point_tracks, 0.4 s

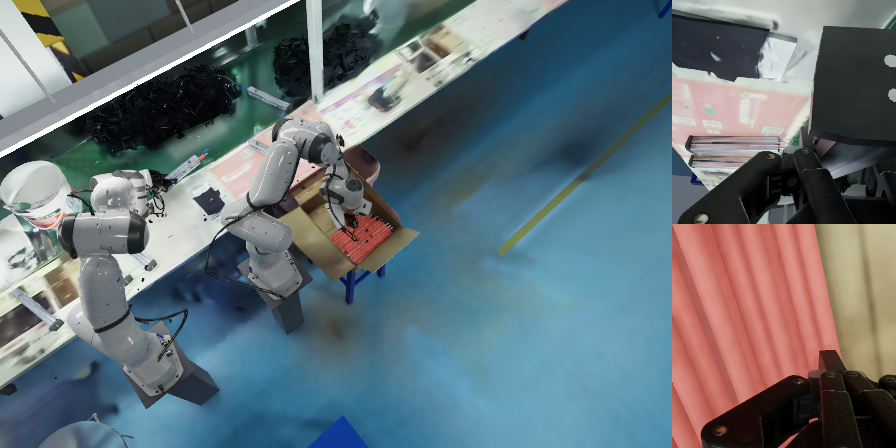R 59 0 2078, -3 46 89, -44 -80 40, 0. L -668 -182 1818, 44 -18 88, -78 -56 28, 32. Camera 1675, 1 -46 -89
0: (350.3, 211.4, 1.972)
1: (349.8, 225.6, 2.074)
2: (347.8, 222.2, 2.082)
10: (147.4, 181.8, 1.712)
11: (167.1, 175.7, 1.825)
12: (175.7, 182.4, 1.811)

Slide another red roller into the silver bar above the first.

0: (350.6, 212.0, 1.986)
1: (350.5, 226.1, 2.089)
2: (348.6, 222.7, 2.097)
10: (147.4, 181.8, 1.712)
11: (169.7, 177.7, 1.821)
12: (173.1, 180.4, 1.815)
